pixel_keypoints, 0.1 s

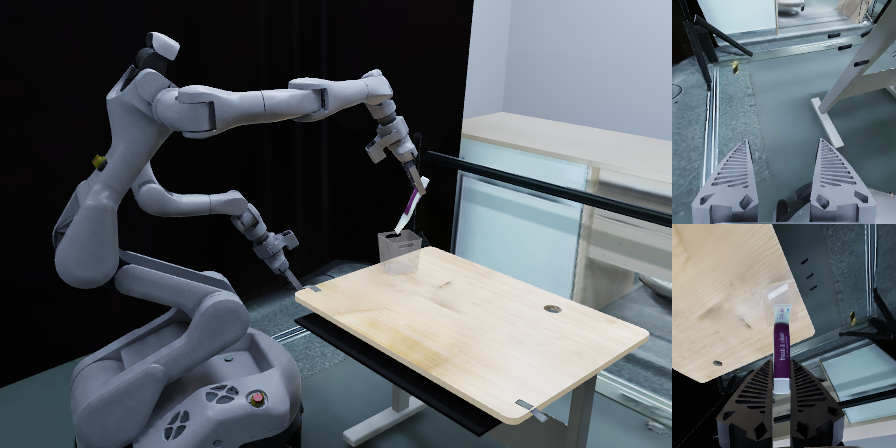R 258 -110 2106, 43 81 39, -19 -34 92, 30. L -132 226 2384, 48 74 48, 40 30 -87, 119. Base. Camera 883, 0 -94 -34

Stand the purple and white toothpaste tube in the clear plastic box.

R566413503584465505579459501 L445560500 B500500500
